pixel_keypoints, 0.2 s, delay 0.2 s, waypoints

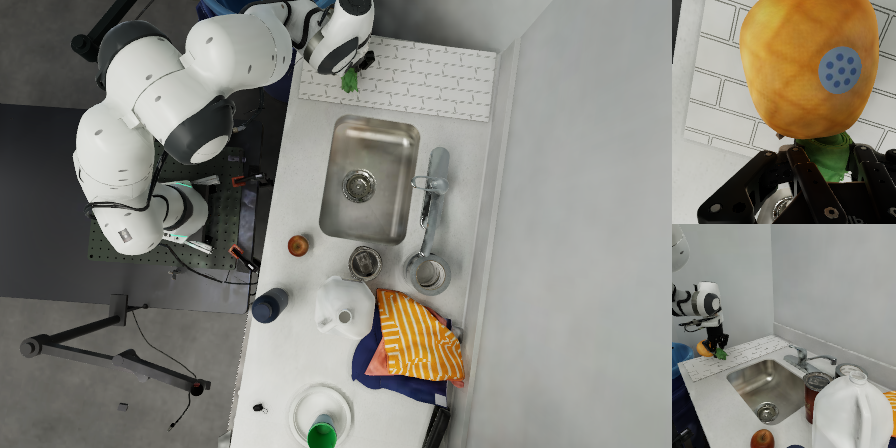R 36 -437 1097, -1 4 100, 98 -18 1, 34. Camera 1131, -1 -6 -100

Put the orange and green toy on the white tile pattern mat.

R517246531512276528518276527
